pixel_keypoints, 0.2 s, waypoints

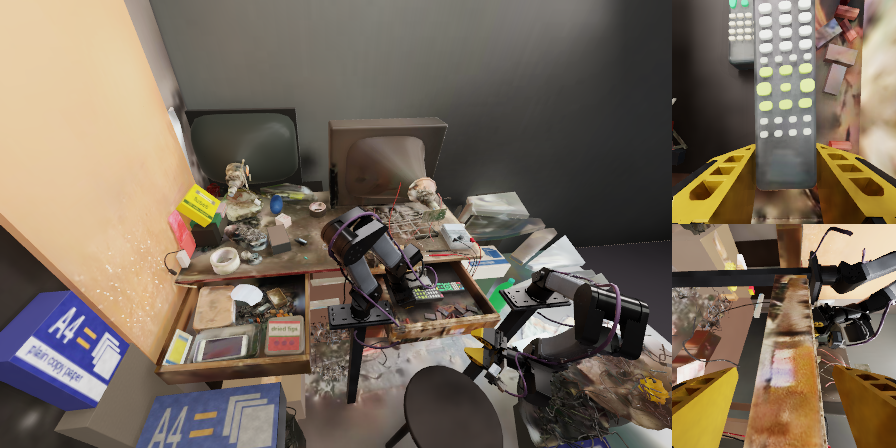R 445 392 808, -88 -21 42, -9 -81 -59, 93. L 253 267 897, 38 68 63, 15 62 -77, 46. Camera 729, 0 -79 -62

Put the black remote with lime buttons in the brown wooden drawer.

R677701500630690500639664500 L561588515574623515568605504
